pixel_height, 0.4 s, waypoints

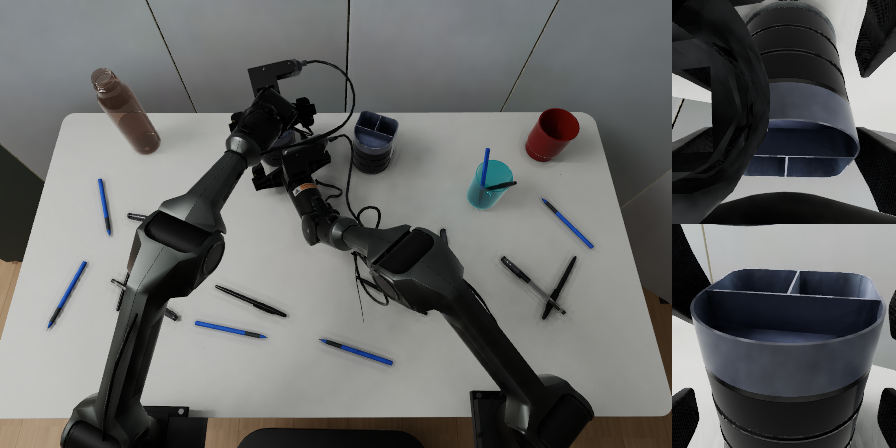R -116 819 530, -41 19 89, 91 1 42, 100. L -127 773 563, -13 84 53, -96 2 -27, 100. Camera 863, 0 92 40, 100 0 0

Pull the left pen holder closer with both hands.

R279146039498499498490 L271120087498500501490
